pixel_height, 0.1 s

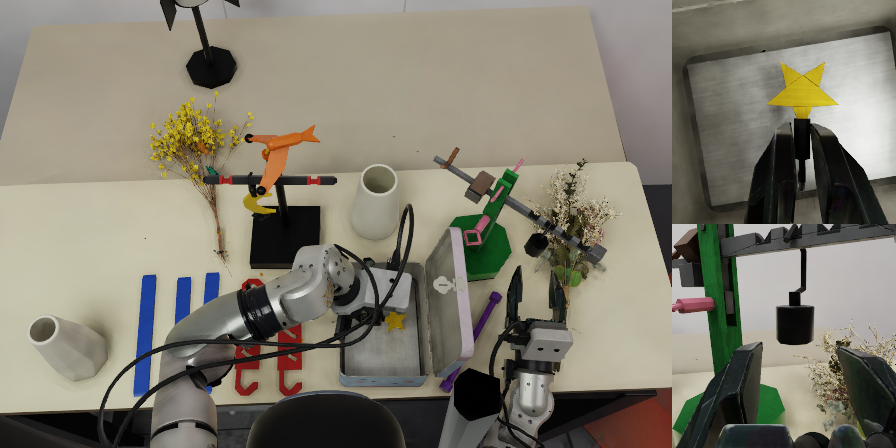R 275 755 308, 11 -25 96, 99 1 -11, 42. L 57 812 267, 48 87 -9, -17 -1 -99, 8. Camera 864, 0 89 46, 100 1 0

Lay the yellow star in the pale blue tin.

R537276109500500500499 L379319045502501499492
